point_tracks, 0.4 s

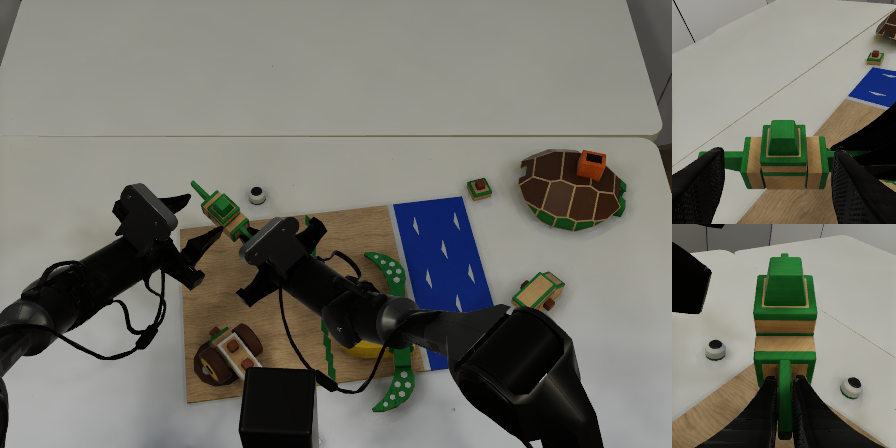R -115 21 1122, -64 -39 66, 69 -67 27, 5. L -179 -7 1069, 58 -42 70, 71 67 -19, 54. Camera 1082, 0 -58 -82
0: (305.5, 277.7, 1.043)
1: (244.7, 245.6, 1.119)
2: (258.0, 233.0, 1.125)
10: (127.9, 260.4, 0.985)
11: (217.5, 238.0, 1.062)
12: (178.3, 199.5, 1.076)

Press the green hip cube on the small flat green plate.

0: (304.9, 275.7, 1.041)
1: (244.9, 240.7, 1.116)
2: (255.5, 230.7, 1.121)
10: (127.9, 260.4, 0.985)
11: (217.7, 238.3, 1.062)
12: (178.0, 199.2, 1.076)
